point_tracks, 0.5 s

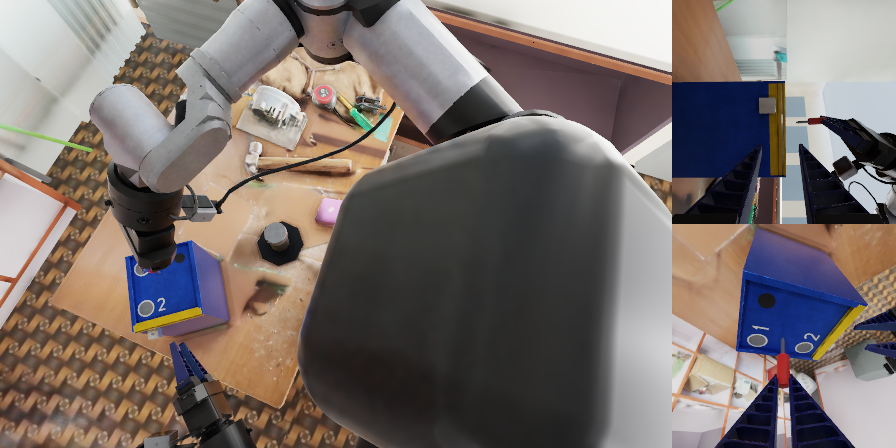R -322 69 640, -33 55 77, 55 77 -31, 12. L -280 220 674, -57 -78 26, 0 -32 -95, 40. Camera 889, 0 -32 -95
0: (140.6, 226.5, 0.548)
1: (141.2, 257.6, 0.645)
2: (148.8, 273.0, 0.635)
10: (211.0, 409.5, 0.642)
11: (171.2, 348.1, 0.646)
12: (184.4, 348.6, 0.702)

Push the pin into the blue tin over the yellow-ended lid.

0: (131.2, 263.3, 0.534)
1: (133.4, 296.0, 0.625)
2: (139.9, 305.2, 0.620)
10: (210.9, 409.7, 0.642)
11: (171.0, 348.2, 0.646)
12: (184.3, 348.7, 0.702)
